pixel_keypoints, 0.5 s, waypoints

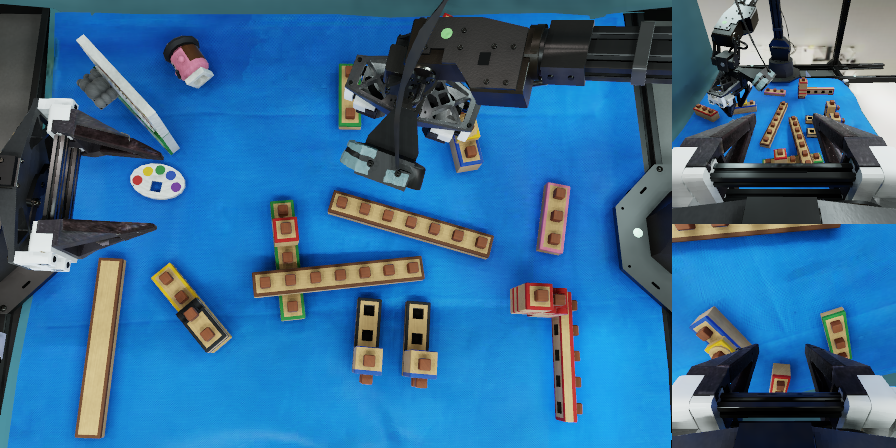R 90 -135 745, 2 13 99, -93 -35 7, 52. L -180 -32 532, 100 4 6, -2 97 -23, 63. Camera 770, 1 -23 -97

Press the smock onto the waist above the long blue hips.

R606176546626246537574210541 L171440500300514500310384500
